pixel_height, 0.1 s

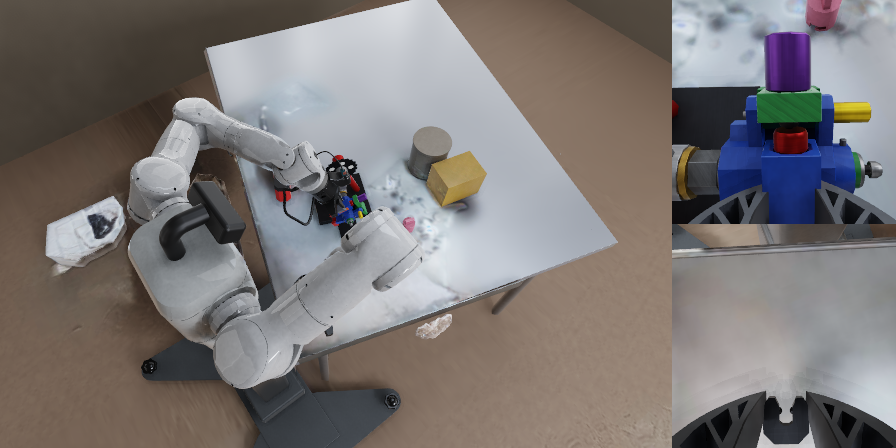R -51 1172 384, -24 97 -5, -27 -1 96, 22. L 16 1060 681, 44 89 11, 23 1 -97, 25. Camera 1199, 0 86 51, 100 0 0

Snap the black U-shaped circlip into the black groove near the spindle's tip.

R320313040508497498478 L342206139500500500475
